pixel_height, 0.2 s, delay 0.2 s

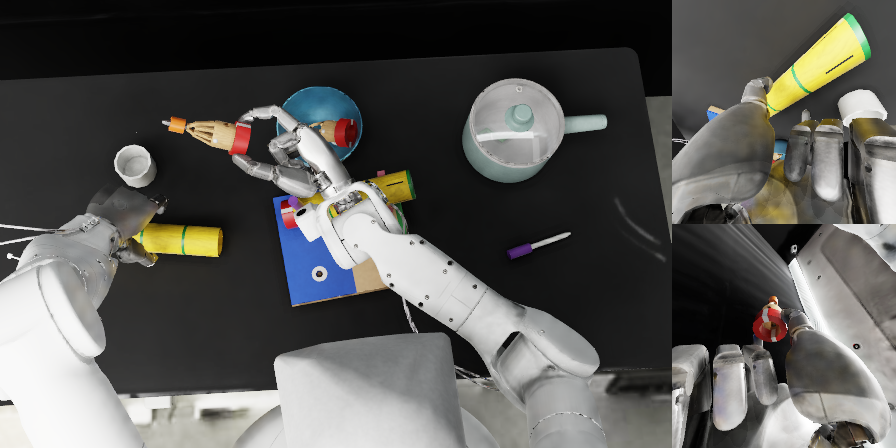R -135 1023 401, -99 -12 9, -7 -13 -99, 45, tips -59 -64 200, -56 -121 200, -30 -76 98, -10 -80 92, 9 -86 81. L -312 1224 319, 0 100 -1, 7 1 100, 69, tips -54 58 197, -54 138 197, -25 80 96, -5 82 91, 13 87 82. Camera 1283, 0 96 26, 100 0 0

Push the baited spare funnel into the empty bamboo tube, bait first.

R244143260500500500491m500500500 L154237036500500500503t500500500i500500500m500500500
